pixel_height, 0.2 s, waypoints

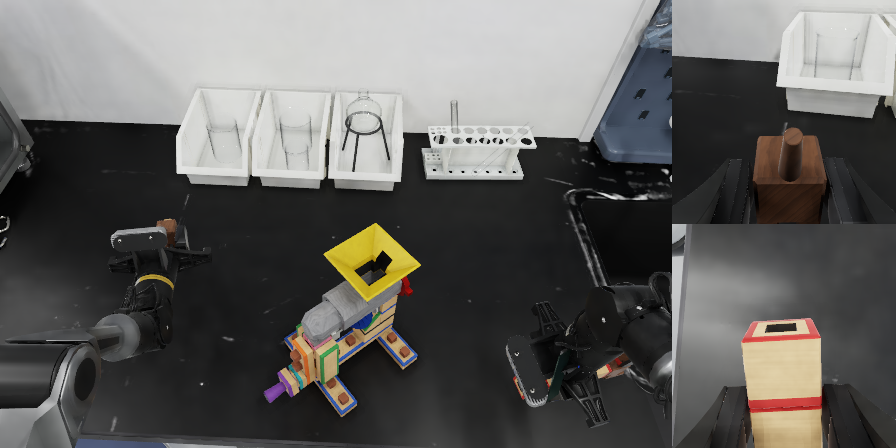R 301 666 280, -2 99 10, -24 -10 97, 31. L -298 664 540, -13 19 97, 99 1 13, 32. Camera 766, 0 76 65, 100 0 0

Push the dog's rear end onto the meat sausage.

R544383099498498501469 L174233130504507501468
